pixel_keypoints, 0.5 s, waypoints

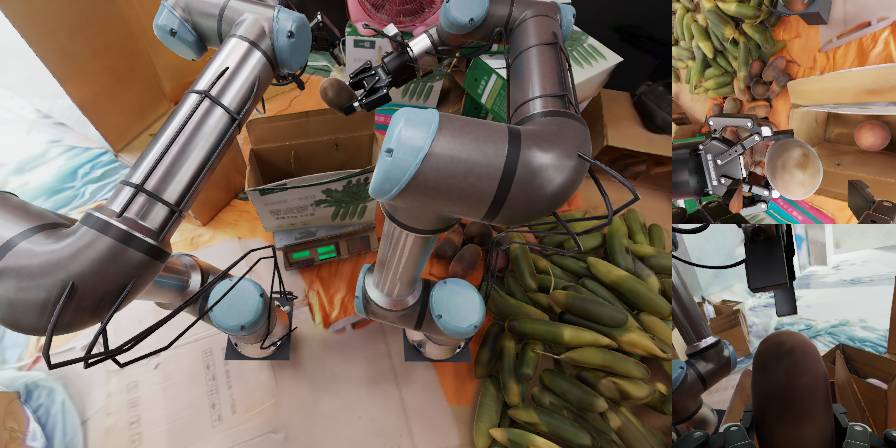R 16 -277 809, -86 45 24, -22 -75 62, 61. L -30 -309 738, 52 33 79, -84 38 39, 87. Camera 1128, -2 -47 -88

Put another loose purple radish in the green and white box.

R554276500509326515505311485 L463238551475317545518276544
